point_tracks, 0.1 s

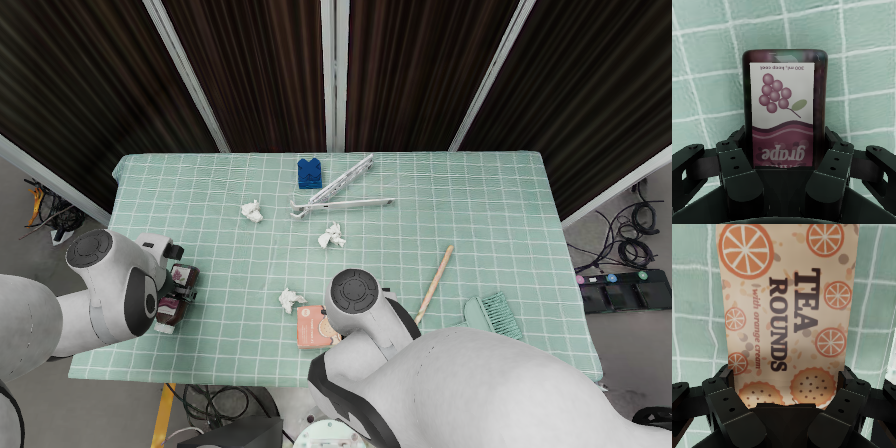R 27 228 819, 0 41 91, 2 91 -41, 76. L -377 169 860, 1 40 92, 98 17 -8, 59. Camera 881, 0 -40 -92
0: (349.8, 315.9, 0.709)
1: (347.3, 303.8, 0.838)
2: (348.9, 347.8, 0.799)
10: (152.5, 282.3, 0.750)
11: (192.1, 298.5, 0.857)
12: (160.6, 292.1, 0.864)

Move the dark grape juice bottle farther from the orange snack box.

0: (349.4, 315.4, 0.714)
1: (347.2, 312.2, 0.836)
2: (348.1, 337.7, 0.813)
10: (153.0, 282.1, 0.754)
11: (184.3, 296.7, 0.862)
12: (168.7, 293.6, 0.865)
